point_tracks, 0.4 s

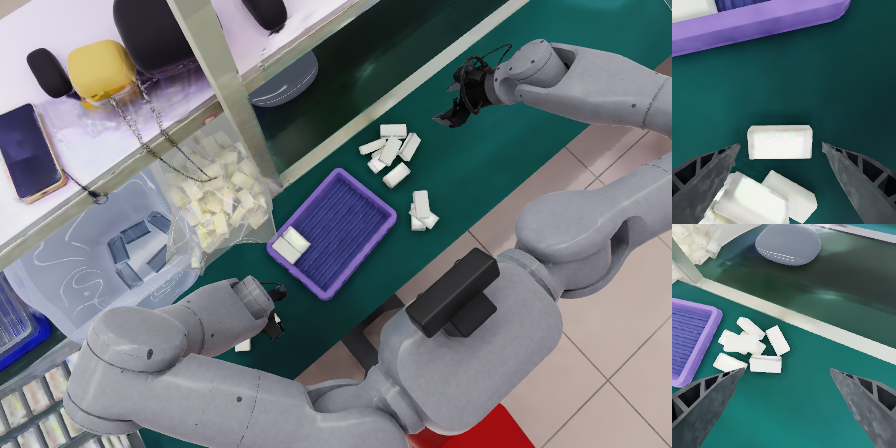R 249 -280 992, -49 -3 87, 46 -86 22, 82. L -172 216 1025, 0 23 97, 62 76 -18, 81. Camera 1089, 0 -23 -97
0: (483.8, 91.4, 0.887)
1: (434.2, 121.5, 0.980)
2: (451.8, 86.5, 1.003)
10: (255.2, 312.0, 0.908)
11: (277.0, 330.6, 1.016)
12: (252.0, 297.0, 1.034)

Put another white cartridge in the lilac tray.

10: (257.0, 312.0, 0.926)
11: (278.2, 330.4, 1.033)
12: (253.5, 297.0, 1.052)
